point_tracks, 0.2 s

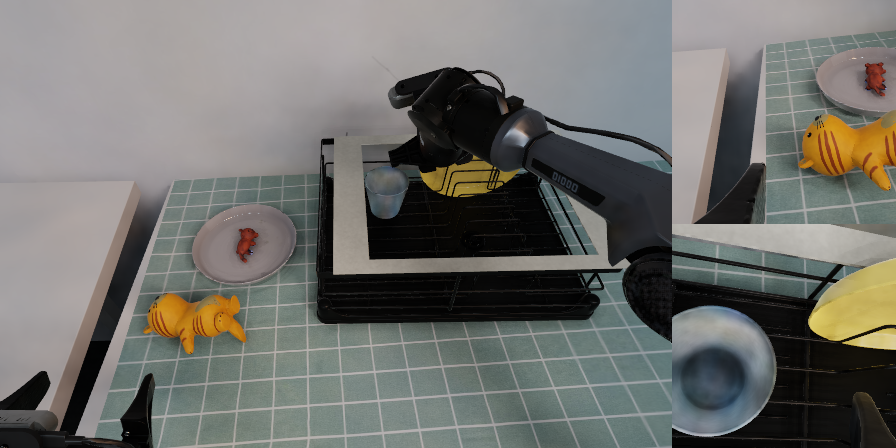R 162 -103 628, 21 9 97, 96 -22 -19, 25. L -256 171 424, -4 -49 87, 100 6 7, 100. Camera 577, -4 -67 -74
0: (444.3, 134.5, 0.511)
1: (425.8, 161.3, 0.632)
2: (454.9, 154.2, 0.623)
10: (18.9, 515.0, 0.320)
11: (151.3, 388.5, 0.428)
12: (32.8, 385.6, 0.420)

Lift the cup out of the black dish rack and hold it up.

0: (437.9, 143.2, 0.512)
1: (411.9, 167.0, 0.633)
2: (443.2, 165.9, 0.628)
10: (18.9, 515.0, 0.320)
11: (151.3, 388.3, 0.428)
12: (32.8, 385.5, 0.419)
